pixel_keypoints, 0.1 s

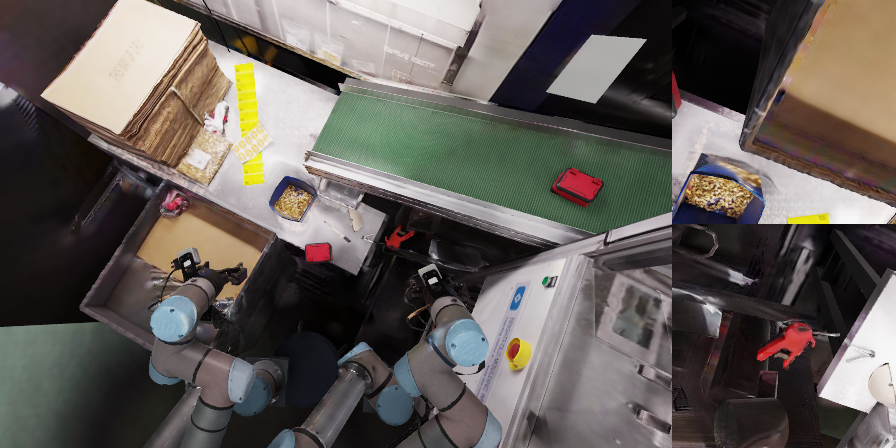R 257 151 927, 4 -25 97, -100 -6 3, 88. L -312 115 953, 2 -24 97, -100 -3 1, 88. Camera 2114, -1 -24 -97

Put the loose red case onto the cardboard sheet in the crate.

L379585523379556522415563519
